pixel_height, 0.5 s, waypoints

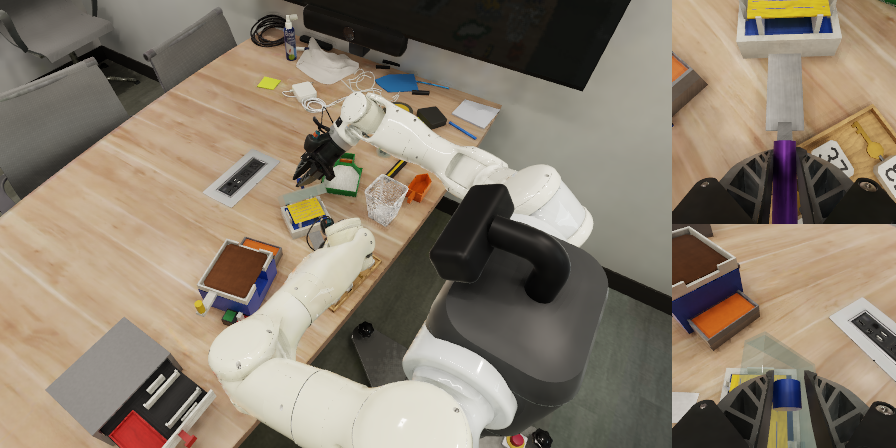R -90 811 804, -68 70 -22, -39 -8 92, 20. L -16 895 603, -18 86 47, 93 0 36, 16. Camera 956, 1 78 63, 100 -1 0

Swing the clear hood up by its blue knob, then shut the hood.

R298176147499501499495 L327259061500500500484
